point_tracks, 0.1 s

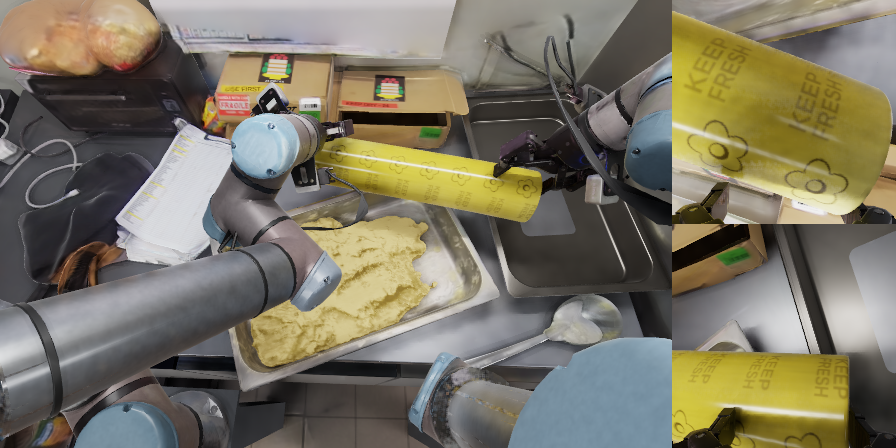R 334 -77 656, -30 34 89, 92 36 17, 88. L -33 -187 719, 19 -31 93, -97 11 23, 87. Camera 769, -3 -44 -90
0: (573.9, 147.9, 0.548)
1: (491.4, 171.2, 0.647)
2: (539.7, 193.0, 0.665)
10: (303.8, 136.7, 0.607)
11: (295.2, 136.3, 0.731)
12: (345.4, 127.3, 0.706)

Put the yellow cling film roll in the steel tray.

0: (582.6, 156.6, 0.538)
1: (497.4, 176.5, 0.638)
2: (545.5, 201.1, 0.654)
10: (314.5, 134.2, 0.605)
11: (307.3, 133.6, 0.730)
12: (357.4, 126.8, 0.702)
